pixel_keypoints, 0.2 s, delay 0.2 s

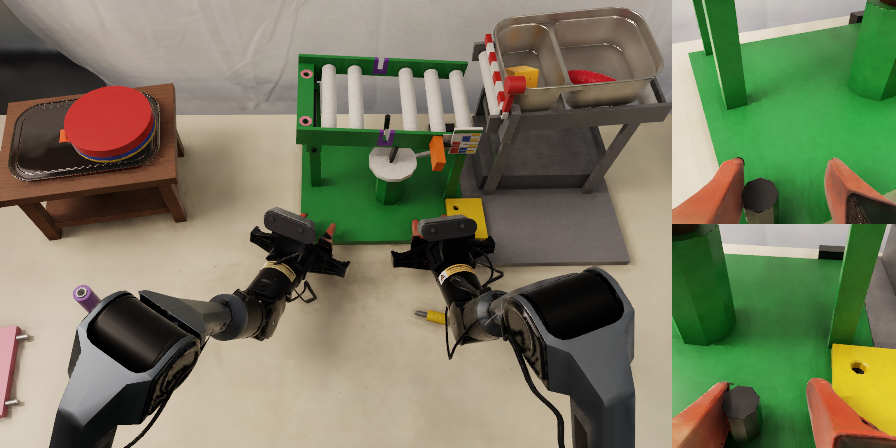R 159 3 948, -15 -59 80, 99 -14 8, 43. L -33 4 940, 36 -55 75, 92 34 -19, 44. Camera 849, 0 -51 -86

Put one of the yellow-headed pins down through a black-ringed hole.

R641601427590543443631525441 L425609432475546445434527443
